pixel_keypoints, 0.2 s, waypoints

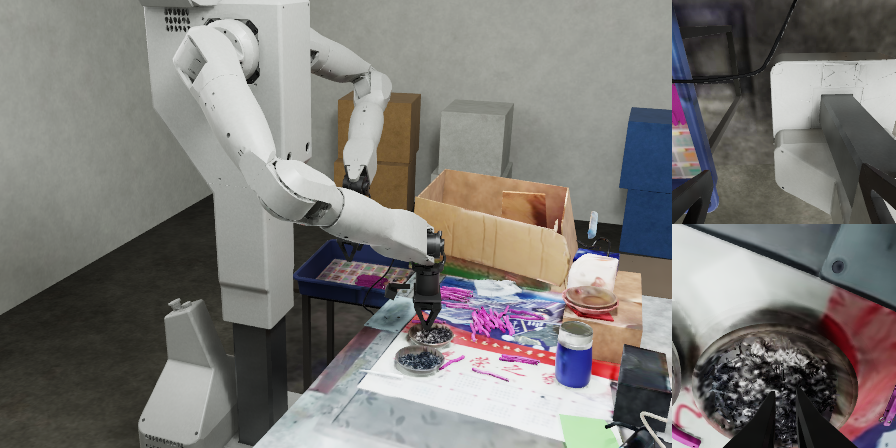R 226 250 1781, 2 95 32, 9 -32 94, 13. L 54 86 2145, -1 94 35, -36 32 -88, 89. Base. Camera 888, 0 -94 -34

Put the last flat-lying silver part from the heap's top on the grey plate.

R592585500591656498591645502 L519487500512551502523534498
